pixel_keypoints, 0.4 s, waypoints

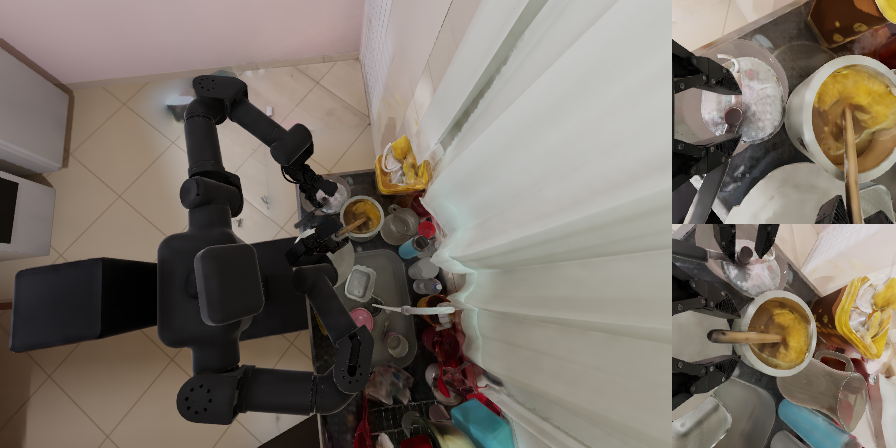R 22 37 997, 49 -20 85, 62 77 -17, 51. L -49 -102 1102, 32 32 89, -47 87 -15, 56. Camera 1223, 0 -22 -98

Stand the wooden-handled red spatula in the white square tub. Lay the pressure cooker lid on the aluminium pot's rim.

R489527500503510497509520504 L477443501486469503490457498
